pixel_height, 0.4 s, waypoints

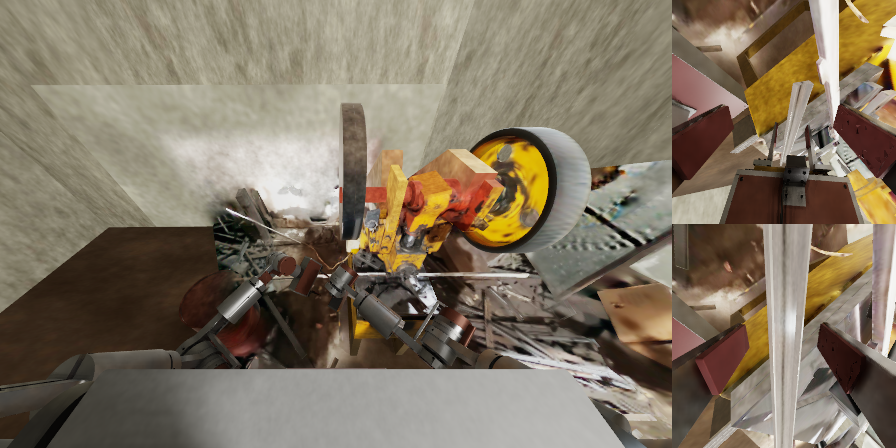R 50 867 448, 21 88 42, 46 -47 76, 57. L -69 820 465, 55 83 14, 42 -41 81, 84. Base. Camera 886, 0 68 74, 100 0 0

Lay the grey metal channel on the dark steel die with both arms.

R347293015500500500499 L322284065500500500500 B500500500
